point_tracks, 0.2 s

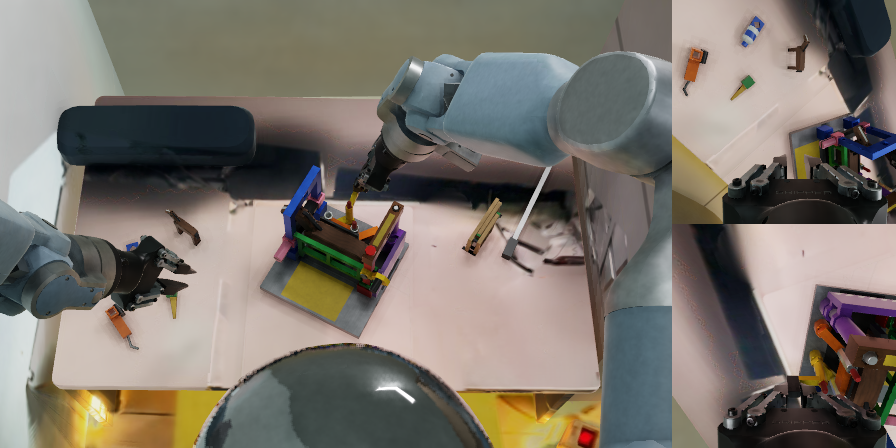R 35 -58 1273, -31 30 90, -36 84 -40, 14. L -196 71 1121, 41 11 91, 52 -85 -13, 21. Camera 1215, 0 -43 -90
0: (389.3, 154.9, 1.165)
1: (363.5, 175.5, 1.280)
2: (355.5, 194.2, 1.266)
10: (129.4, 272.6, 1.012)
11: (194.2, 264.7, 1.119)
12: (179.0, 290.6, 1.124)

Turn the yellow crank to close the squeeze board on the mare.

0: (387.0, 151.1, 1.168)
1: (357.9, 178.5, 1.279)
2: (354.8, 190.0, 1.270)
10: (129.3, 272.3, 1.012)
11: (194.5, 264.1, 1.118)
12: (178.8, 290.8, 1.124)
